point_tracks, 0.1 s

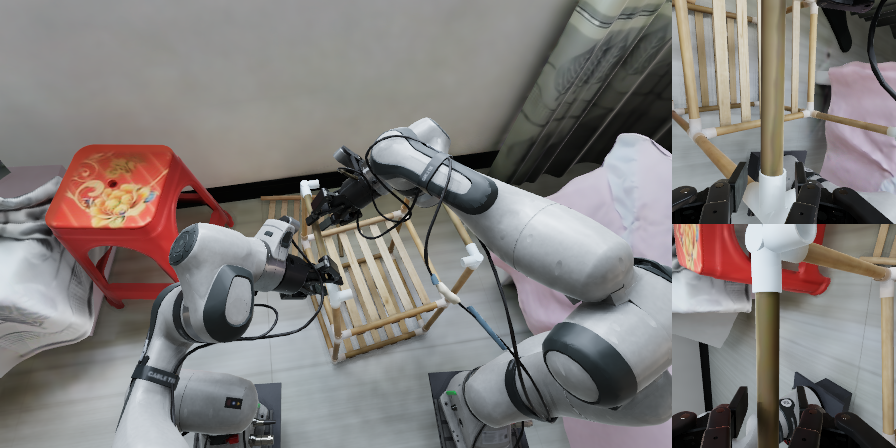R -46 -1 917, -73 54 42, 64 30 71, 44. L -11 133 822, 62 29 73, 74 -53 -41, 44. Camera 1338, -1 -52 -86
0: (354.0, 194.9, 0.866)
1: (307.5, 219.2, 0.894)
2: (325.5, 227.4, 0.939)
10: (291.6, 274.9, 0.734)
11: (341.8, 278.6, 0.809)
12: (320.0, 292.4, 0.835)

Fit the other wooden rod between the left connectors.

0: (354.6, 194.1, 0.865)
1: (307.9, 218.5, 0.892)
2: (325.8, 226.8, 0.938)
10: (290.9, 275.2, 0.732)
11: (341.2, 279.0, 0.807)
12: (319.6, 292.7, 0.833)
